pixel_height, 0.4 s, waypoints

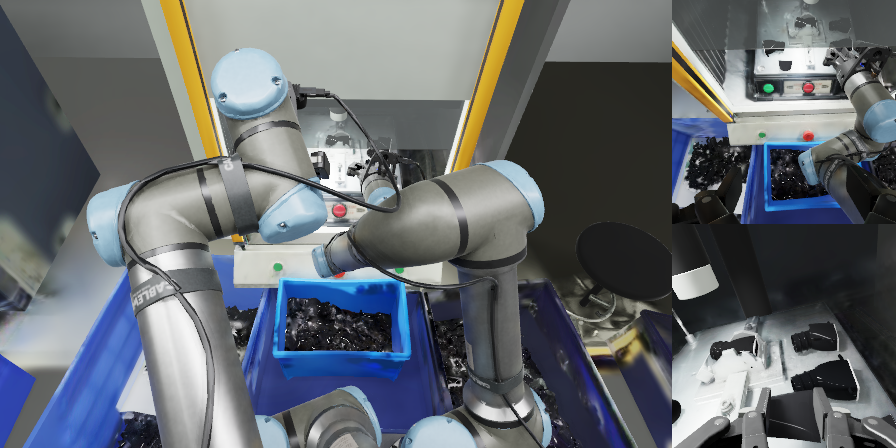R 98 785 878, -3 40 92, 97 22 -6, 40. L -81 499 520, 3 88 48, 100 -2 -3, 87. Camera 844, 0 77 64, 100 -1 0

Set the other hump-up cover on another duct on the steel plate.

R383157056499501499460 L288180345
